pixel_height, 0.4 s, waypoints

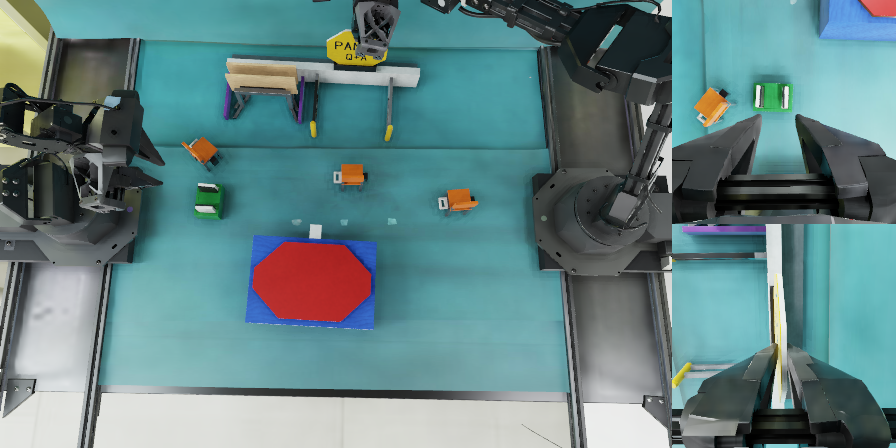R 43 713 505, -26 96 9, 7 -8 99, 4. L -264 646 228, 49 87 -1, -1 0 -100, 25. Camera 869, 0 97 22, 100 0 0

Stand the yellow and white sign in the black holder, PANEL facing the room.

R359036152500500500496 L157172223500501499499
